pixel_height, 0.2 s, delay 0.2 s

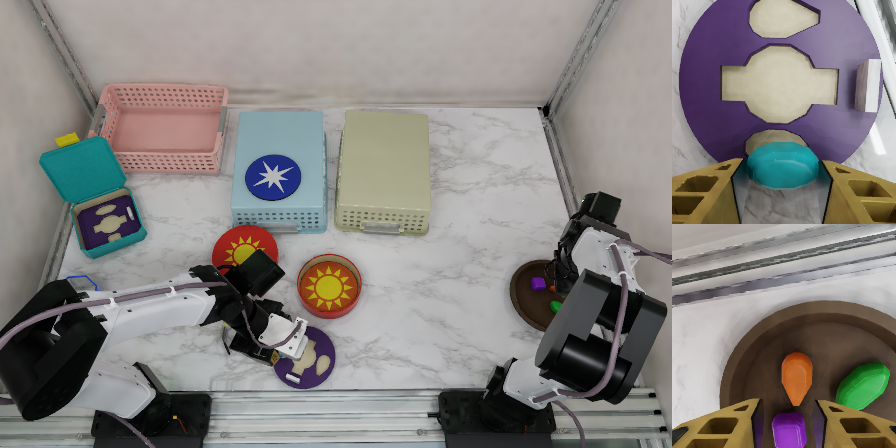R 471 898 412, 32 94 14, -11 18 -98, 27. L -92 935 288, 40 91 -12, -37 4 -93, 36. Camera 969, 1 86 51, 100 -1 0

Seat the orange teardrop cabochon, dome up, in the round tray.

R570279070500500500499 L283344028503500497464
